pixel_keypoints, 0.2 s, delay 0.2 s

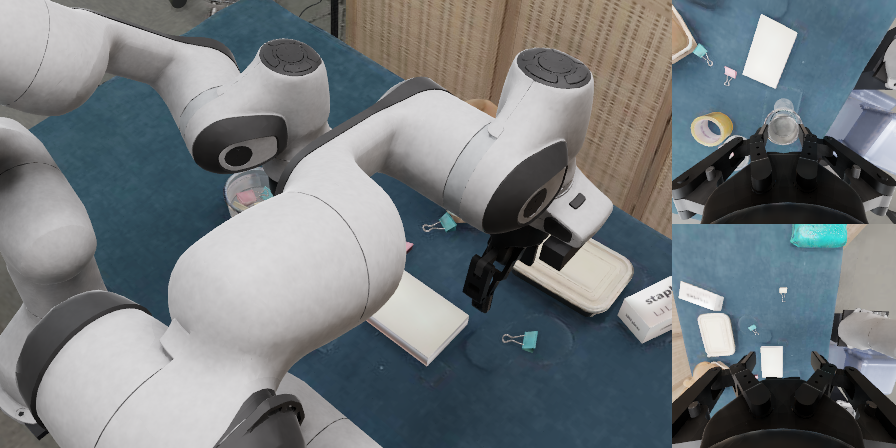R 200 68 1068, 0 65 76, -67 57 -48, 85. L -49 18 1262, 1 63 78, -32 74 -60, 47. Camera 1178, 0 -63 -78

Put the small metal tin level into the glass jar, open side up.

L463433499462528509469508490
